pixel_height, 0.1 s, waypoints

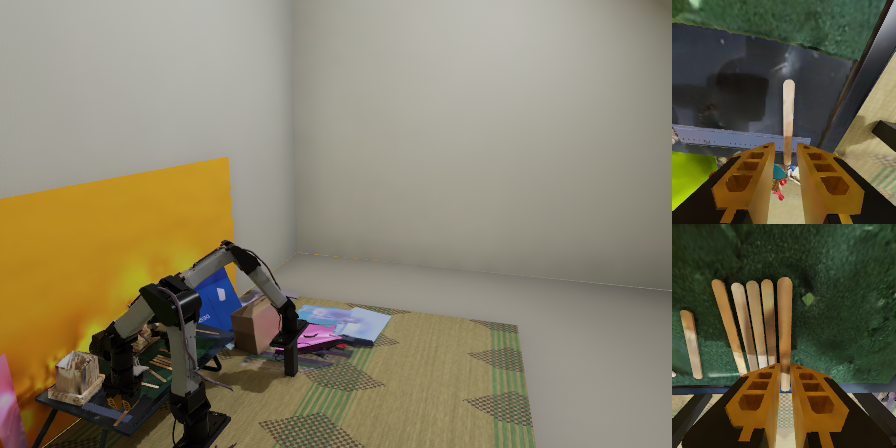R -546 815 1396, -8 99 9, 30 -6 95, 8. L -616 833 1131, -11 99 4, 99 12 -11, 20. Camera 855, 0 25 97, 100 0 0

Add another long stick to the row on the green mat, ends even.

R178352042499500501497 L124406022500500500499
